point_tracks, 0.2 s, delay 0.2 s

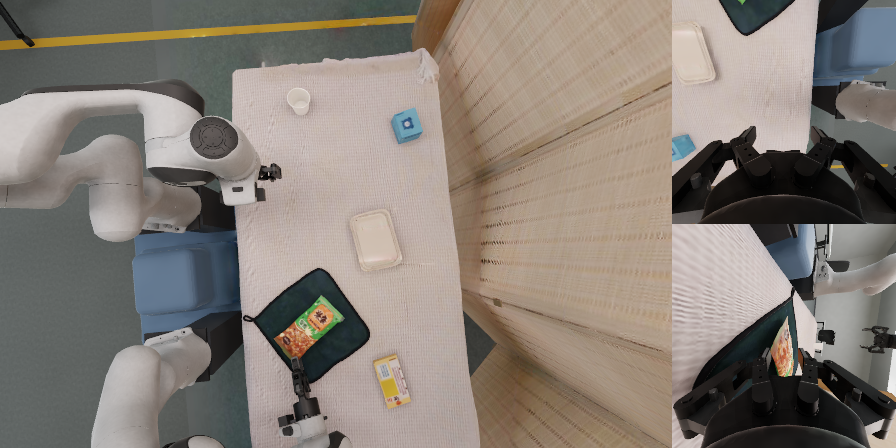R -122 440 1054, -27 -84 48, -12 -46 -88, 43. L -208 -114 852, -5 7 100, -100 8 -5, 85. Camera 1140, 1 -7 -100
0: (305.9, 405.1, 0.997)
1: (299.3, 364.4, 1.082)
2: (294.9, 362.5, 1.027)
10: (243.6, 168.3, 0.732)
11: (233.6, 180.6, 0.849)
12: (275.1, 177.7, 0.855)

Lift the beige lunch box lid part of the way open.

0: (306.8, 414.0, 0.974)
1: (299.9, 371.7, 1.059)
2: (295.5, 370.1, 1.003)
